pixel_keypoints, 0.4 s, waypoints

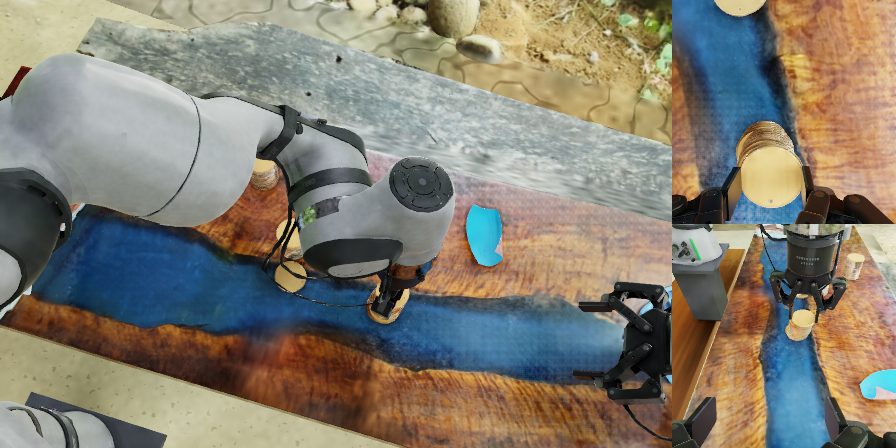R 317 153 793, -74 9 66, 25 -88 41, 89. L 91 106 952, 0 42 91, 44 -81 38, 52. Camera 978, 0 -42 -91

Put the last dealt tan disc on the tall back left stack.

R840678500735736499742613501 L535502488540524488523575491
